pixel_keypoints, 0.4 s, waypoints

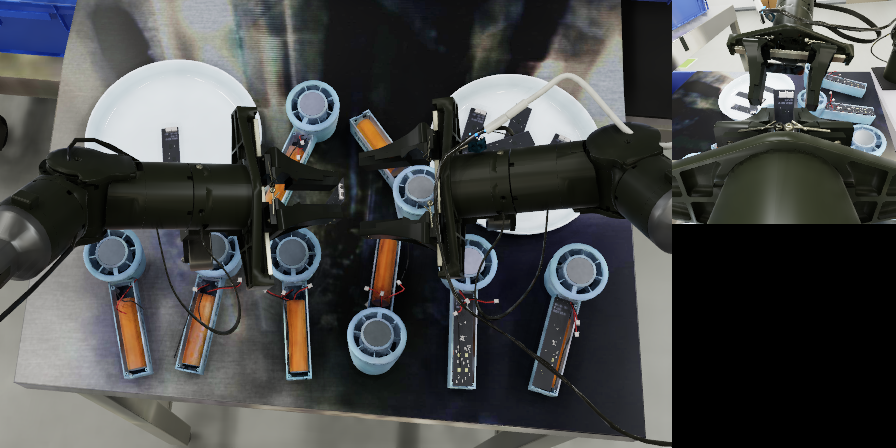R 36 -27 767, -93 8 36, -1 -98 21, 53. L -11 -24 757, 91 0 41, 11 96 -24, 19. Camera 859, 1 -35 -94

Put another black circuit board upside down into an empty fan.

R669432485537511479536387478 L364459492497490483493436482
